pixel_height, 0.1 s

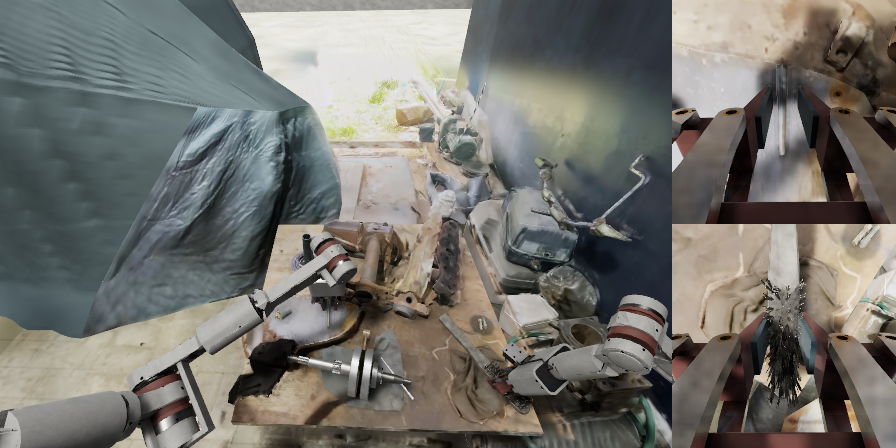R 329 683 301, -7 94 33, 85 -12 51, 24. L -31 723 517, 1 97 25, 100 -1 1, 24. Base. Camera 745, -1 64 76, 100 2 0

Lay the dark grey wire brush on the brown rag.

R501385047500500500476 L329304019501500500499 B500500500
